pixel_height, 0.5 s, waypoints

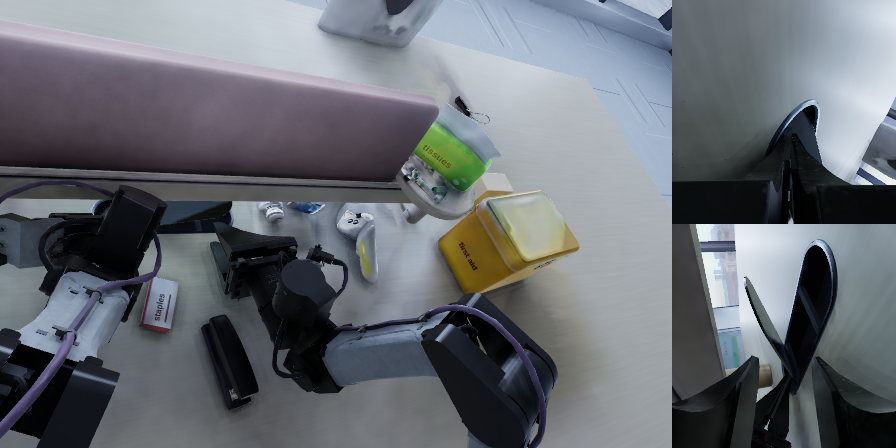R 164 657 427, -36 27 89, 20 96 -21, 37. L 6 694 427, -28 63 72, -19 -77 61, 0. Camera 700, 40 72 57, 88 -48 0

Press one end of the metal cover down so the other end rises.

R207222041500500500499 L108223003499501500500
